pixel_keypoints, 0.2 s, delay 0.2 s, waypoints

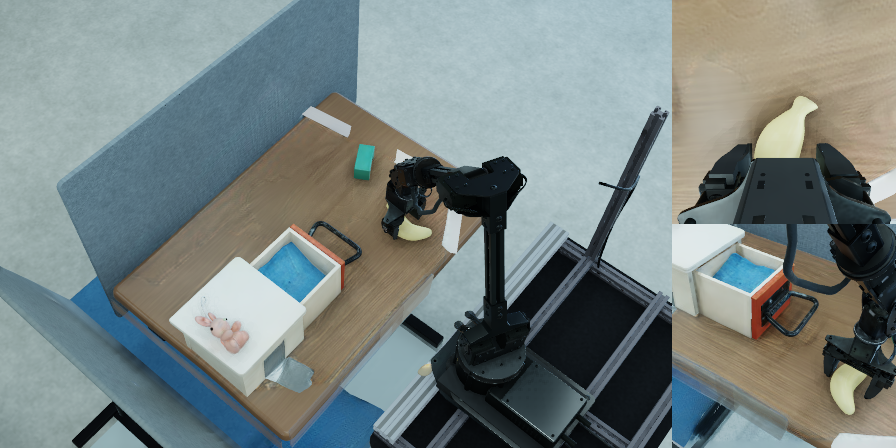R 118 -3 1469, -1 55 84, 70 -59 39, 55. Camera 1238, 0 -56 -83

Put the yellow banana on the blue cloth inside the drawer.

R571440501550521499580481502
